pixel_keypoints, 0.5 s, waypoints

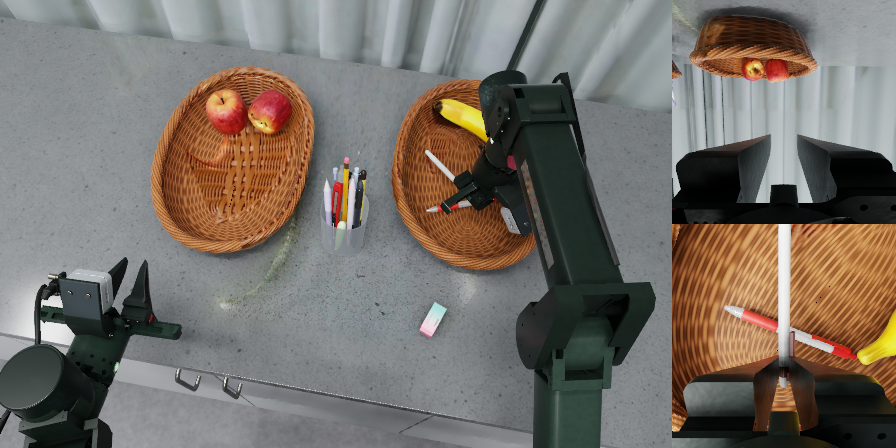R 218 -41 806, -2 36 93, 83 -52 22, 8. L -258 57 652, 14 -80 59, -99 -12 6, 25. Camera 775, 1 -43 -90

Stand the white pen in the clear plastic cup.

R666388423642445440651432436 L260700500280563501318570500
